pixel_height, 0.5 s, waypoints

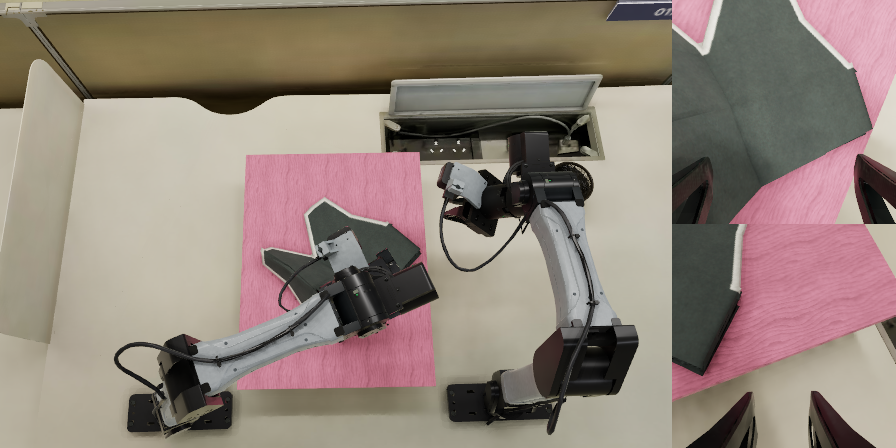R 211 937 339, -58 80 18, 32 1 95, 31. L 45 912 208, 1 87 49, 85 -26 45, 81. Camera 1126, 0 95 31, 100 0 0

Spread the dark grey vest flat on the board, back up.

R451208190500500500499 L360281184494500512499
